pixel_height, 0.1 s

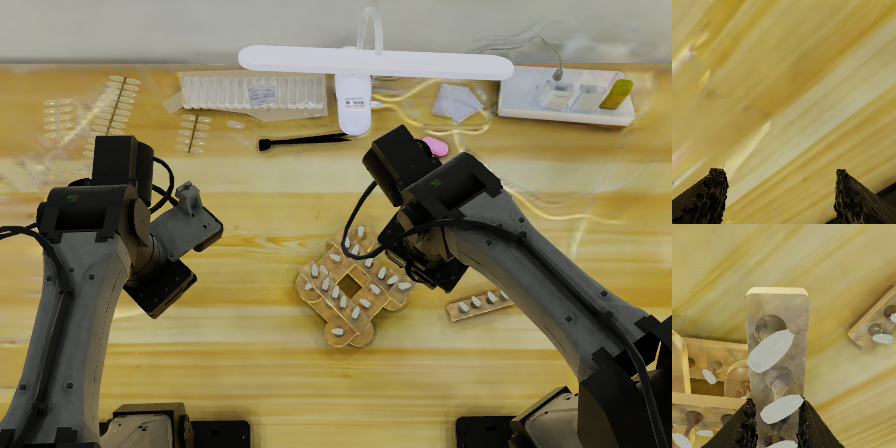R 105 867 216, 0 100 -1, 80 -1 -60, 21. L -216 855 192, 0 100 -1, 72 -1 -70, 54. Camera 967, 0 96 30, 100 0 0

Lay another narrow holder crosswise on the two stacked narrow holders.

R399261117500507499489 L159281112500500500501
